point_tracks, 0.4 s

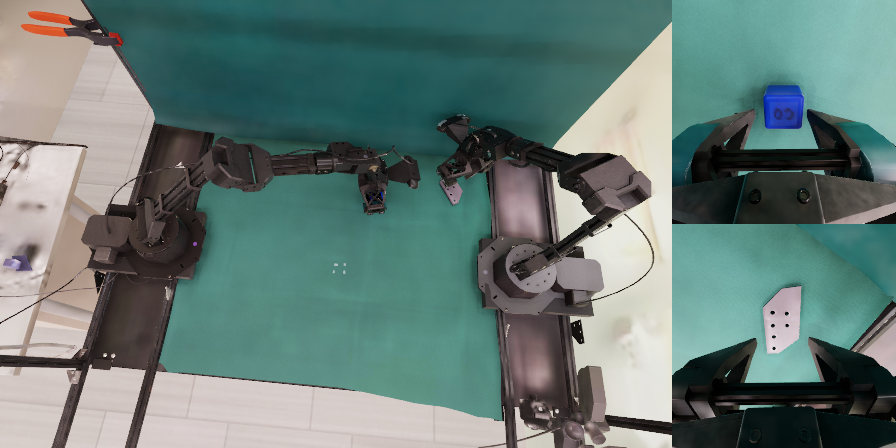R 343 -125 1099, -1 38 93, 91 -37 16, 61. L 102 -72 1104, 10 37 92, 11 92 -38, 61. Camera 1026, 2 -37 -93
0: (471.8, 156.8, 0.988)
1: (445.2, 184.8, 1.093)
2: (470.0, 174.6, 1.106)
10: (371.2, 178.3, 0.993)
11: (374.0, 211.5, 1.089)
12: (369.9, 185.9, 1.119)

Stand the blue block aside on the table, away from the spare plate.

0: (471.7, 156.7, 0.989)
1: (445.2, 184.8, 1.093)
2: (470.0, 174.6, 1.106)
10: (372.1, 178.5, 0.989)
11: (375.9, 211.5, 1.085)
12: (372.0, 185.7, 1.115)
